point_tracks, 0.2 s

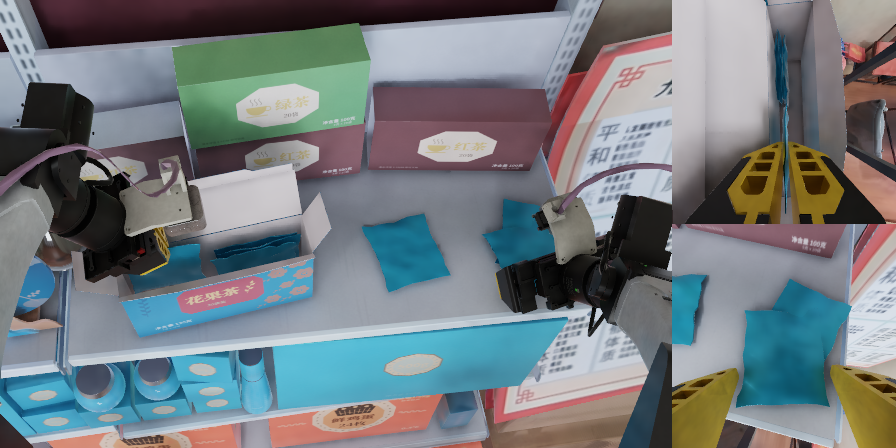R 271 57 949, -26 -8 96, 93 -28 23, 94. L -198 29 808, 41 33 85, 25 86 -45, 4. Camera 856, 4 -51 -86
0: (597.8, 282.3, 0.834)
1: (503.9, 280.3, 0.936)
2: (579.4, 255.1, 0.962)
10: (82.1, 213.7, 0.706)
11: (160.2, 259.6, 0.802)
12: (157.0, 240.6, 0.813)

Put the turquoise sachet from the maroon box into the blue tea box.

0: (593.7, 286.1, 0.838)
1: (501.9, 283.8, 0.942)
2: (578.4, 259.5, 0.966)
10: (82.2, 213.7, 0.716)
11: (161.2, 259.1, 0.811)
12: (158.5, 243.9, 0.821)
